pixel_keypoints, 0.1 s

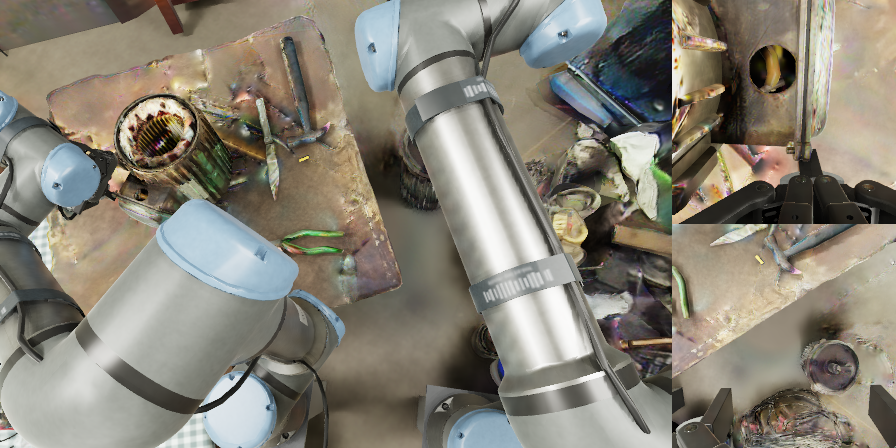R 130 -253 717, -15 20 97, 26 -94 24, 87. L -445 -56 924, 8 30 95, -33 91 -26, 0. Camera 975, -8 -31 -95

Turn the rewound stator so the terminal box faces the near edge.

R616175500578299499593205501 L241425498276469498280455498
